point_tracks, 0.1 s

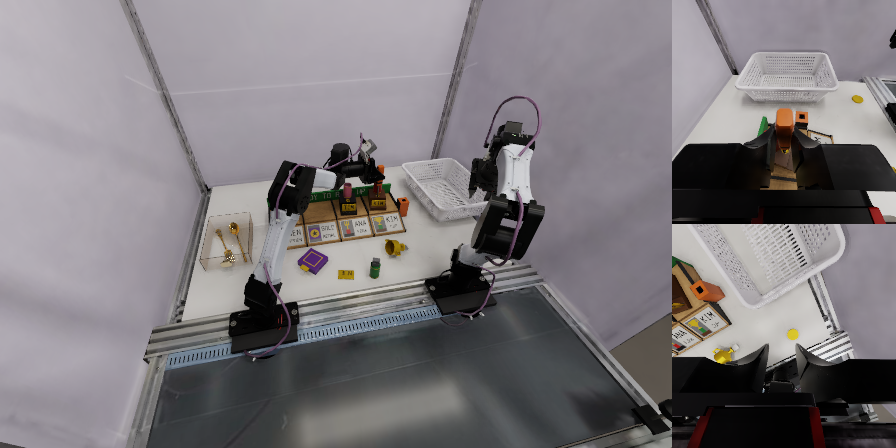R 464 -95 882, 16 24 96, 96 19 -21, 44. L 175 -191 1051, 95 -16 25, 29 64 -71, 20. Camera 756, 0 -74 -68
0: (493.8, 179.9, 0.767)
1: (468.8, 192.9, 0.889)
2: (489.8, 196.2, 0.876)
10: (352.1, 178.0, 1.020)
11: (383.5, 177.2, 1.037)
12: (379.2, 171.8, 1.065)

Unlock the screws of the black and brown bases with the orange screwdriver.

0: (493.7, 179.9, 0.767)
1: (468.6, 192.9, 0.889)
2: (489.8, 196.2, 0.875)
10: (354.6, 181.0, 1.000)
11: (380.1, 172.8, 1.050)
12: (376.5, 170.6, 1.062)
